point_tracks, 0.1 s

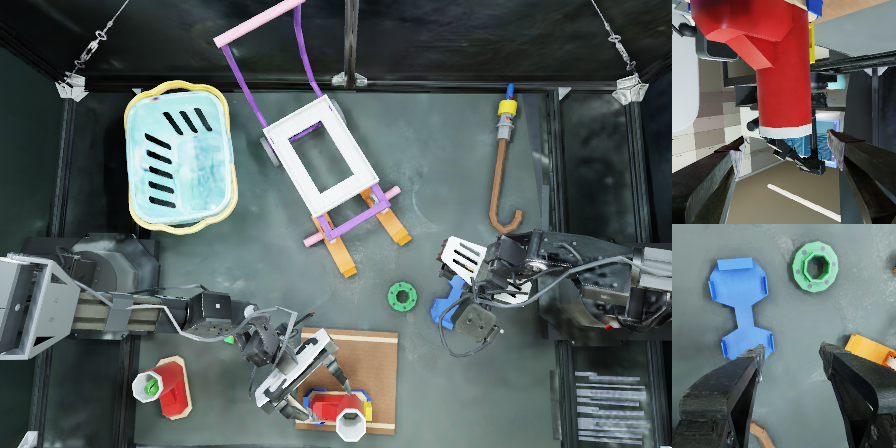R 208 98 745, -25 30 92, -86 -51 -7, 40. L -10 295 699, 63 71 32, 72 -68 10, 58. Camera 866, -1 -15 -99
0: (494.9, 264.8, 0.635)
1: (468.4, 288.1, 0.747)
2: (439.6, 270.8, 0.743)
10: (281.6, 358.1, 0.661)
11: (347.3, 385.5, 0.702)
12: (312.8, 419.8, 0.695)

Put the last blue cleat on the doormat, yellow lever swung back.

0: (502.4, 258.5, 0.640)
1: (481.8, 282.2, 0.753)
2: (451.6, 265.7, 0.753)
10: (281.6, 358.1, 0.661)
11: (347.6, 385.3, 0.702)
12: (312.7, 420.0, 0.695)
